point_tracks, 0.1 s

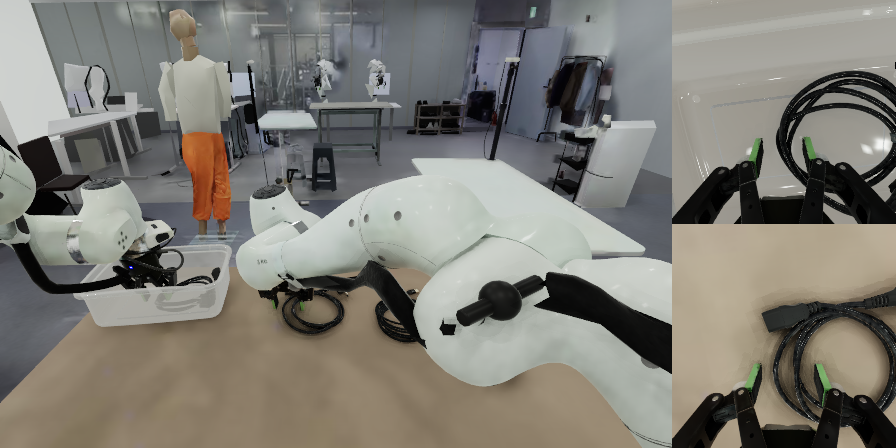R -121 211 858, 2 79 61, 100 3 -8, 61. L -473 192 880, -1 79 61, 100 -2 4, 48. Camera 578, 0 -90 -43
0: (283.7, 273.0, 0.786)
1: (273.9, 305.0, 0.862)
2: (304.7, 306.6, 0.855)
10: (141.5, 263.9, 0.807)
11: (170.6, 295.9, 0.882)
12: (144.3, 296.8, 0.879)

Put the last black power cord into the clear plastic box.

0: (283.1, 262.5, 0.773)
1: (273.1, 295.9, 0.849)
2: (304.4, 297.5, 0.843)
10: (141.3, 262.5, 0.805)
11: (170.3, 294.8, 0.880)
12: (143.9, 295.6, 0.877)
